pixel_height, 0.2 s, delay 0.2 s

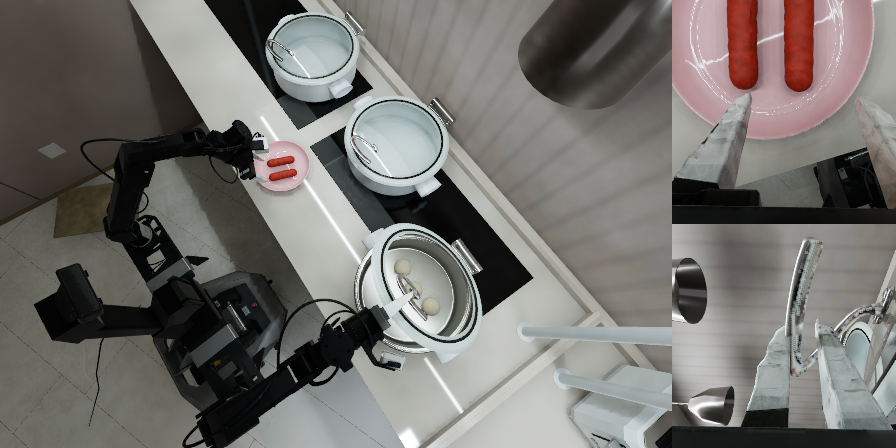R 145 659 53, 85 -2 52, 2 100 1, 20. L -238 926 485, 48 87 12, 23 0 -97, 70. Camera 1009, 0 95 31, 100 0 0

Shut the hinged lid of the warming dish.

R389308274494500510499 L251164134500500499501
